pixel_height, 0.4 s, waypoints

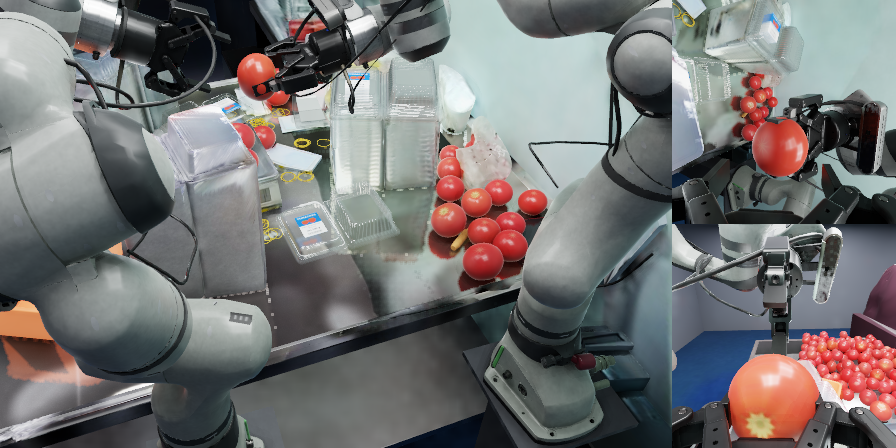R -143 531 940, -93 21 -30, -31 1 95, 65. L -192 495 925, 84 48 27, 45 -88 15, 88. Camera 1007, 0 68 74, 100 0 0

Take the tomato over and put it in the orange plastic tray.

R253079476500500500460 L263079472500500500501
